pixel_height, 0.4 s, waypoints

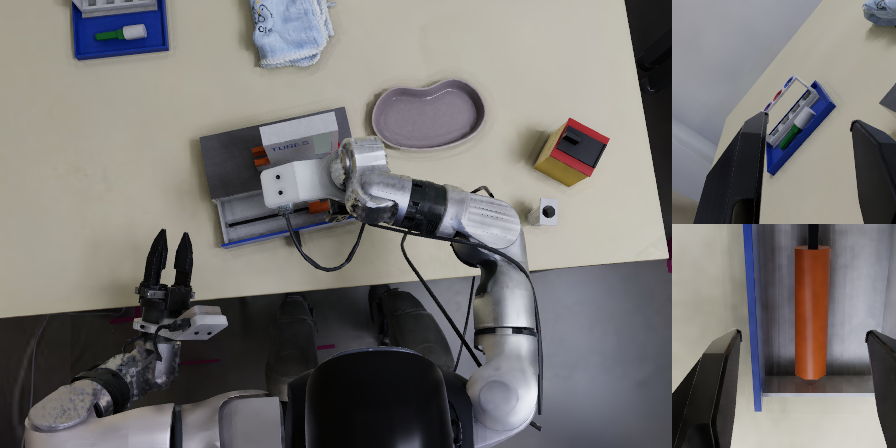R -8 840 163, -24 97 -8, -19 3 98, 47. L -215 785 99, 12 -8 99, 58 82 0, 33. Camera 921, 0 99 15, 100 0 0

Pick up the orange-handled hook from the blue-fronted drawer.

R323198062503498499499 L175240136500500500501
